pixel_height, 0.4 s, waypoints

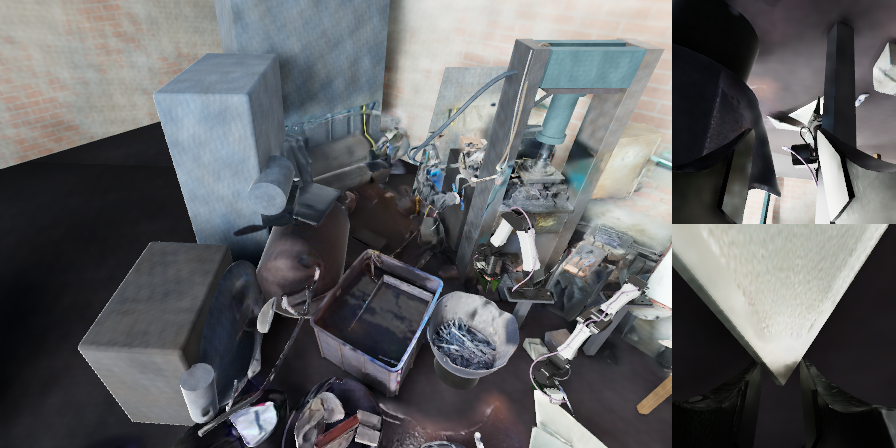R 1012 1797 947, -7 98 -21, -100 -8 -5, 30. L 822 1504 1342, -9 96 -26, 96 16 23, 52. Camera 1836, 0 62 79, 100 0 0

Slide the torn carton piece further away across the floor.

R540388016502494492532 L489289332500500500501
